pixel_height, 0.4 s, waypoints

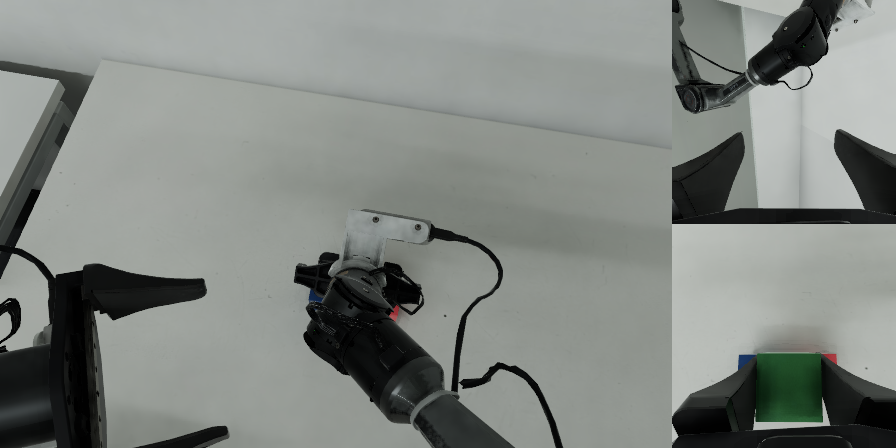R 28 663 225, 9 87 49, 98 1 -19, 48. L -92 358 62, 96 14 24, -24 0 97, 87. Camera 750, 0 91 41, 100 0 0

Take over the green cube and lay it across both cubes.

R359274086500500500464 L194361393500500500501
